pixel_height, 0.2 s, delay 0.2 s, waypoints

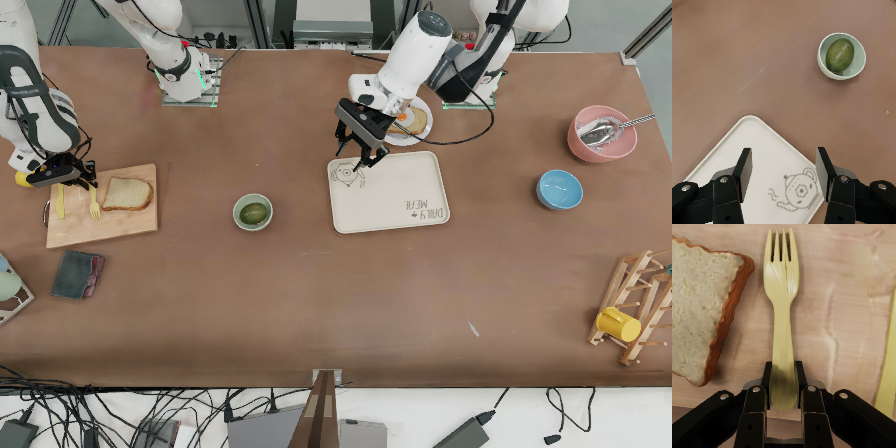R -787 1005 478, 6 99 -14, -95 1 -32, 23. L 39 748 427, -40 87 -28, -71 -11 69, 56. Camera 1035, 1 95 33, 100 -1 0

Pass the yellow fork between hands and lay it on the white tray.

R078175101498500500477 L334156283495507505501
